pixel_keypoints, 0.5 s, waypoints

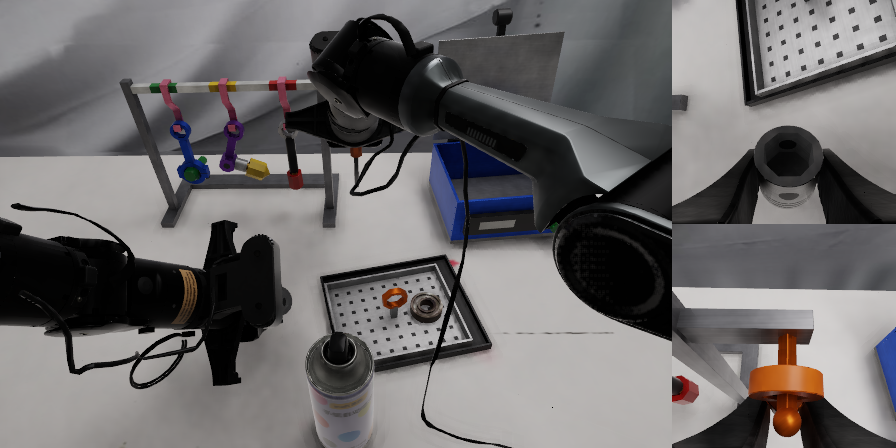R 27 -118 604, 6 9 99, 100 0 -6, 16. L -78 91 516, 50 18 85, 7 96 -25, 34. Camera 480, -5 -73 -68

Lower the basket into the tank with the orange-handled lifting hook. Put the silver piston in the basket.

R518322499510369498529368500 L388584560484628492480575504
